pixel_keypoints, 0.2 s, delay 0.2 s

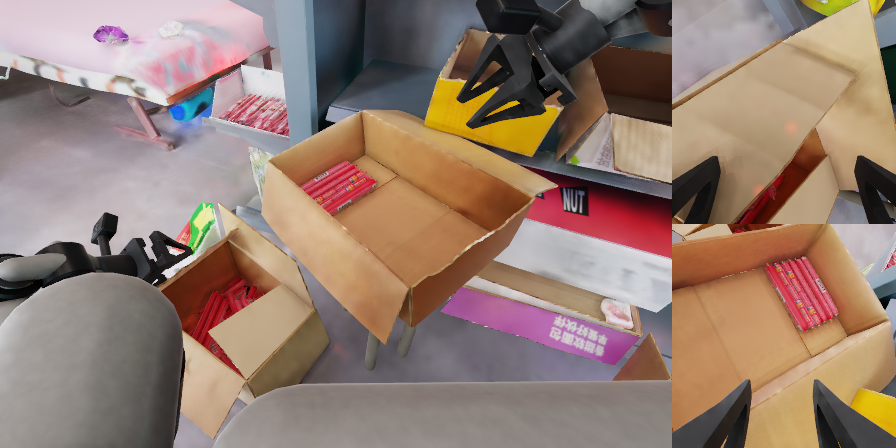R 169 -144 412, -60 40 69, -14 -90 41, 39. L -305 77 622, 41 0 91, 71 -62 -32, 86. Base. Camera 864, 0 -69 -72

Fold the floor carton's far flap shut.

R741211500643357498628299502 L285583511367550509332599507 B500500500
